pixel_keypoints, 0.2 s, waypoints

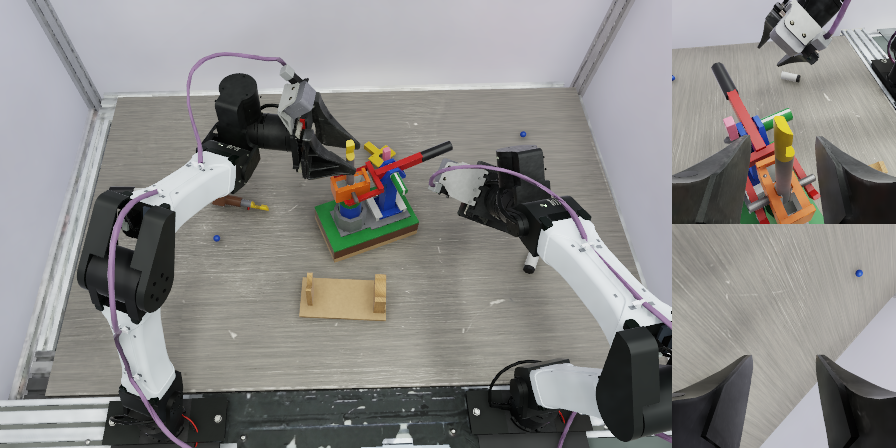R 296 -48 965, -7 -23 97, 35 -92 -19, 47. L 25 -115 882, 99 12 -8, -14 86 -50, 47. Camera 959, -1 -51 -86

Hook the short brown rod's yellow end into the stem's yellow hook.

R708483502679503502692446507 L444385500513419501518374499
